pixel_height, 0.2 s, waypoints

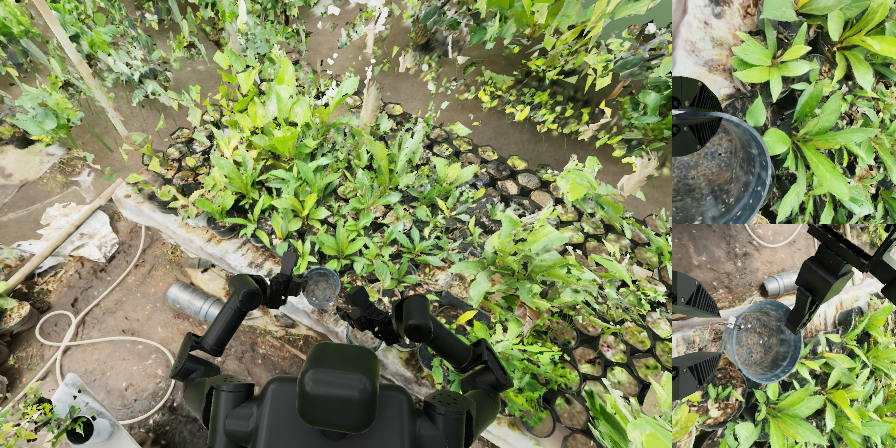R 35 1190 471, -50 68 54, 73 0 68, 33. L -112 1272 608, 32 76 56, 92 -10 -39, 3. Camera 1504, 1 83 56, 100 -1 0

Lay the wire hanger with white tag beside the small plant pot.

R342305314500499500499 L303279228500498500497
